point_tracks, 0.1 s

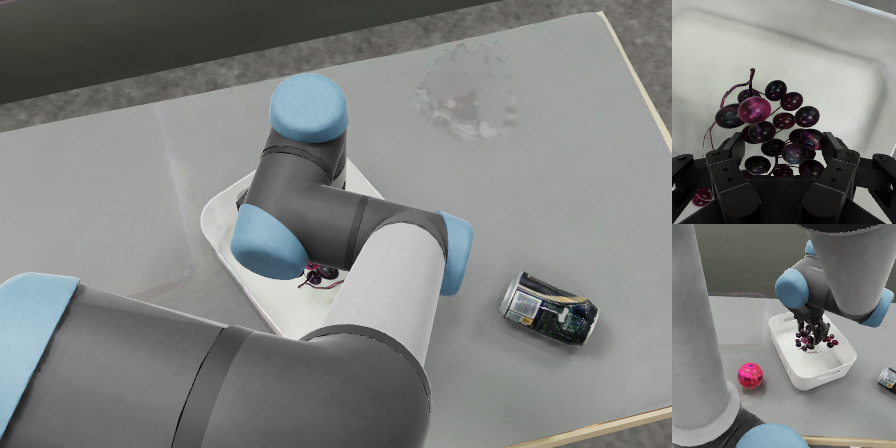R -27 17 1087, 0 45 89, -79 -54 28, 68. Camera 1050, 0 -46 -89
0: (312.8, 191.2, 0.980)
1: (342.3, 256.3, 1.075)
2: (288.2, 218.5, 1.099)

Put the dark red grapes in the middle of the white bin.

0: (313.4, 198.5, 0.995)
1: (330.1, 254.0, 1.095)
2: (300.9, 233.4, 1.108)
